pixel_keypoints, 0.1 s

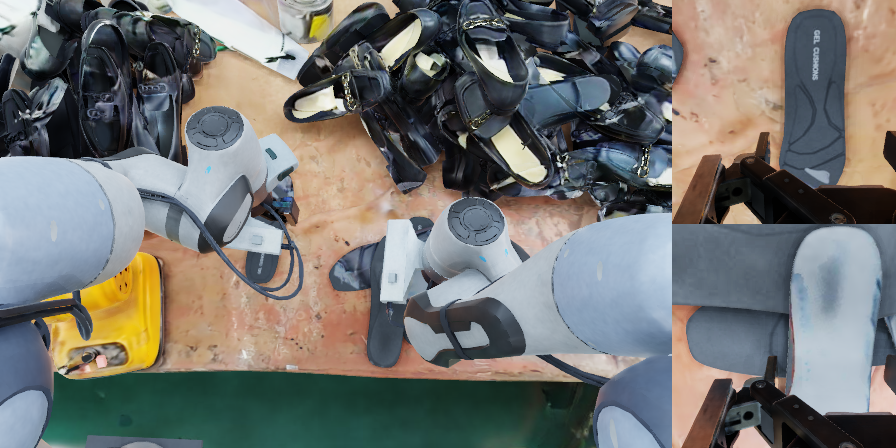R 177 114 959, 1 34 94, 11 -93 34, 82. L -138 -5 945, 2 33 94, -99 -12 6, 87. Camera 952, 0 -40 -92

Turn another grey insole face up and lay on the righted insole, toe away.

R604565510590634508594550510 L408451457390487461452496462
